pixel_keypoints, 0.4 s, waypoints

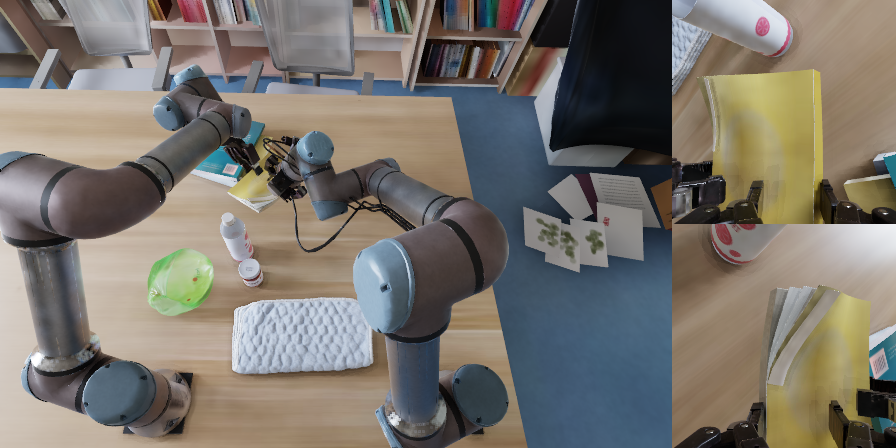R -169 -115 1109, -41 17 89, -68 -72 -17, 56. L -246 -160 1138, 43 72 55, -67 -15 73, 47. Camera 1037, 2 -50 -86

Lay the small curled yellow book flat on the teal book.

R450410512445442509428418508 L389366506408414503419414510
